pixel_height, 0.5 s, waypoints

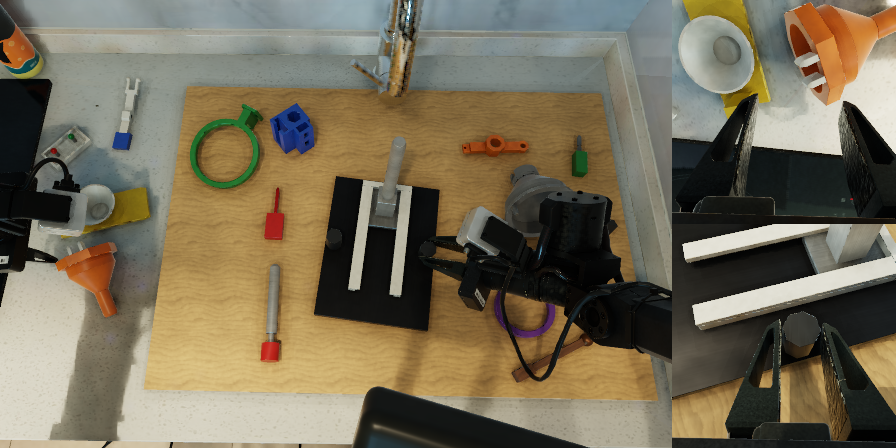R 129 659 211, -78 51 37, 43 0 90, 21. L -352 613 216, 18 98 10, 1 10 -100, 45. Camera 706, 0 93 36, 100 0 0

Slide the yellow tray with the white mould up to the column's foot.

R435253046500500500486 L035210062489474490501
